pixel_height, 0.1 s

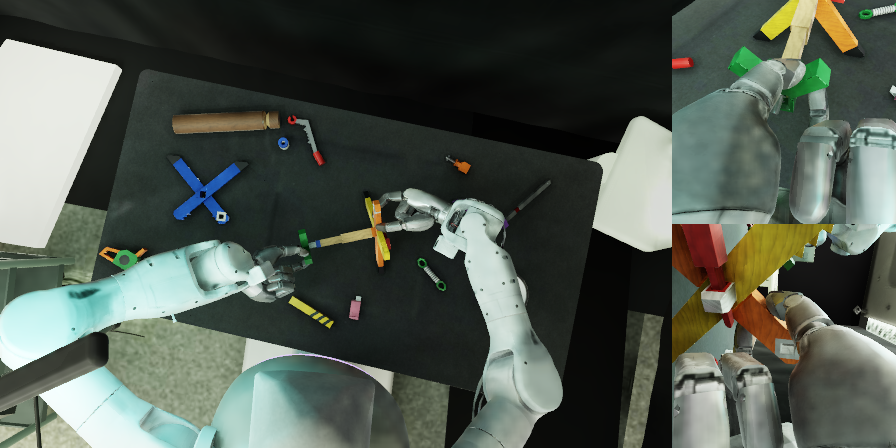R 91 1174 56, -89 22 -40, 16 -68 -72, 24, tips -48 -80 197, -46 -112 198, -27 -79 96, -7 -82 91, 12 -87 82. L -67 1160 -22, 93 20 31, 9 70 -71, 11, tips -46 84 191, -47 106 192, -26 78 96, -7 82 92, 11 86 82. Camera 1287, 0 100 4, 100 0 0

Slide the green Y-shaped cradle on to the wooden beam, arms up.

R378221112500500500476t500500500i500500500r500500500 L308256127500500500489t500500500i500500500m500500500r500500500
